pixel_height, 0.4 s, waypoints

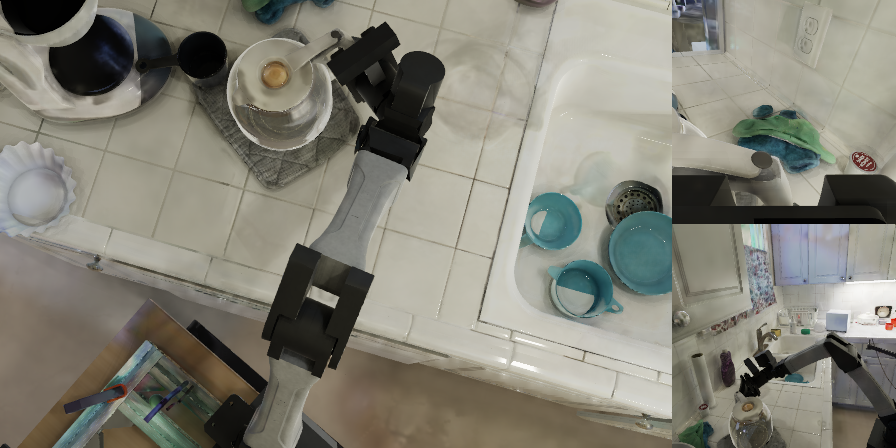R 19 1141 467, -49 29 82, 82 -17 55, 18. Camera 1252, 0 98 18, 100 0 0

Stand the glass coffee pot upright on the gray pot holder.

R347044091500500503482
